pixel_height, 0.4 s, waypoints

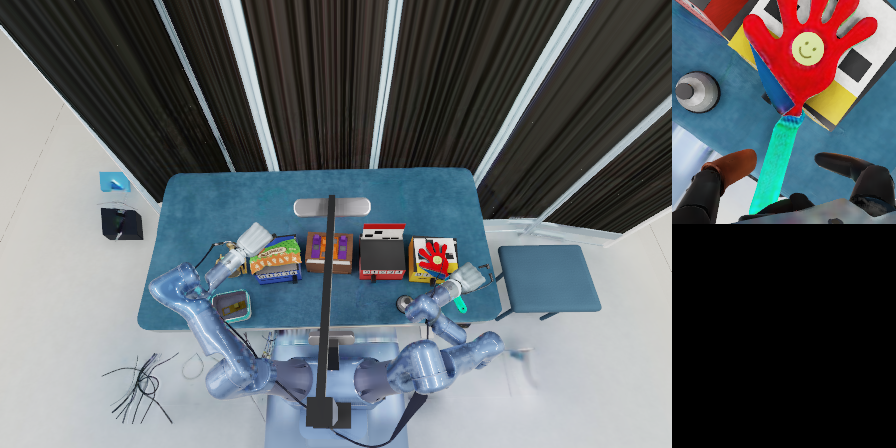R 388 1199 408, -12 97 21, 80 -3 60, 45, tips 2 97 118, -9 135 137, -13 79 74, -29 84 66, -47 88 59. L -268 1174 531, 18 97 18, 68 -25 69, 25, tips -2 102 112, 15 127 134, 23 76 91, 36 81 75, 55 88 71. Camera 1383, -2 89 46, 100 2 0

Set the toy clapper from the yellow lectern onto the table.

R457283176499505504507t500501499i500499500 L266245210500500500505i500500500
